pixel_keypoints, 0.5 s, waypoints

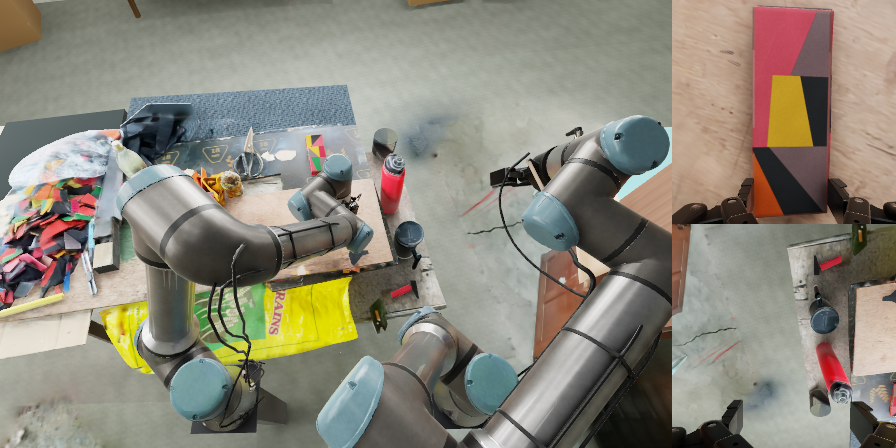R 383 -87 769, -1 5 100, -100 0 -1, 87. L 3 11 1174, -1 51 86, 88 -40 25, 63. Camera 1046, 0 -50 -86

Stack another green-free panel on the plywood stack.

R711424500703440500652439500 L501465472511491474491504475
